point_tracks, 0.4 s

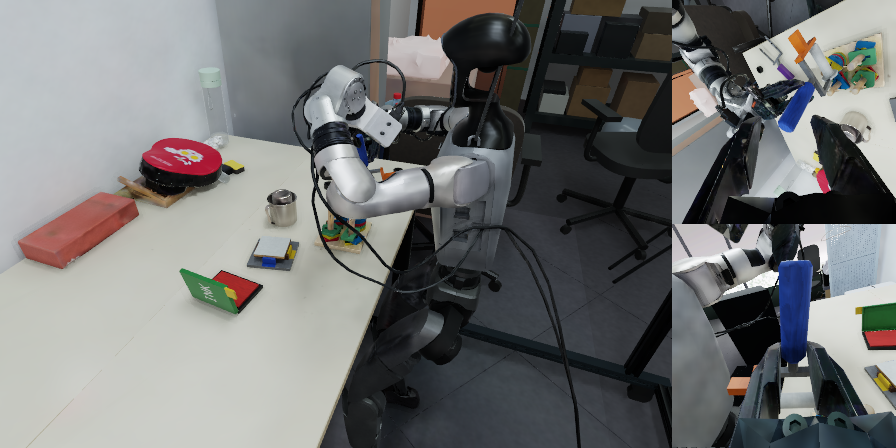R 61 -139 919, -14 60 -78, -96 11 26, 20. L 57 -177 839, 27 27 93, -59 80 -6, 42. Camera 627, 0 -82 -57
0: (368.6, 135.7, 1.013)
1: (373.0, 158.6, 0.914)
2: (355.1, 161.3, 0.924)
10: (350.3, 102.4, 0.728)
11: (355.3, 147.1, 0.837)
12: (373.7, 122.4, 0.841)

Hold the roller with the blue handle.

0: (368.6, 135.7, 1.013)
1: (368.5, 159.3, 0.917)
2: (359.5, 160.7, 0.922)
10: (358.3, 91.1, 0.745)
11: (352.3, 143.4, 0.845)
12: (373.5, 124.0, 0.859)
